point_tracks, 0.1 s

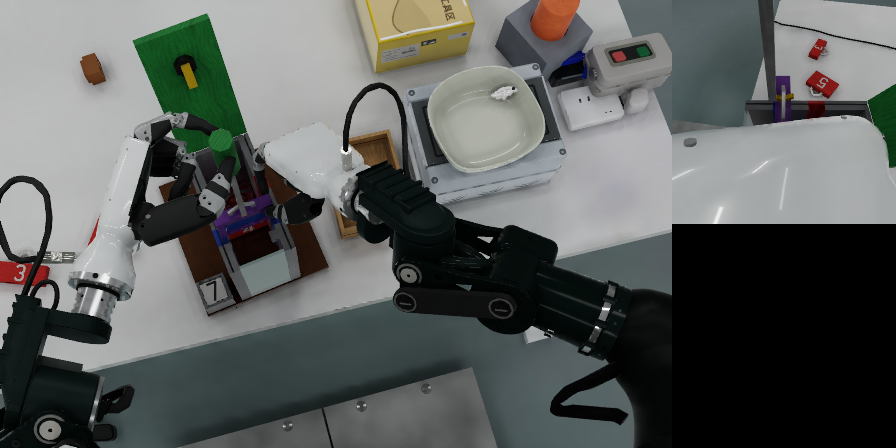R -80 -25 956, -71 46 54, -38 -89 25, 13, tips -26 127 158, -33 166 176, -33 125 126, -53 131 115, -72 137 105. L -100 -68 753, 90 -43 2, -42 -86 28, 20, tips 30 120 194, 31 178 204, 39 130 153, 60 135 147, 81 139 140. Camera 1118, 0 -29 -96
0: (341.1, 148.4, 0.892)
1: (270.8, 214.9, 0.952)
2: (260.2, 189.2, 0.961)
3: (-0.026, 0.127, 0.158)
4: (-0.033, 0.166, 0.176)
5: (-0.033, 0.125, 0.126)
6: (-0.053, 0.131, 0.115)
7: (-0.072, 0.137, 0.105)
10: (101.5, 206.1, 0.750)
11: (215.2, 129.0, 0.759)
12: (232.5, 166.4, 0.748)
13: (0.030, 0.120, 0.194)
14: (0.031, 0.178, 0.204)
15: (0.039, 0.130, 0.153)
16: (0.060, 0.135, 0.147)
17: (0.081, 0.139, 0.140)

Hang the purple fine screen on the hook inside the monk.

0: (340.9, 148.4, 0.892)
1: (268.7, 209.9, 0.954)
2: (262.2, 194.2, 0.959)
10: (101.3, 205.9, 0.750)
11: (219.3, 137.9, 0.756)
12: (228.0, 156.7, 0.750)
14: (0.031, 0.177, 0.204)
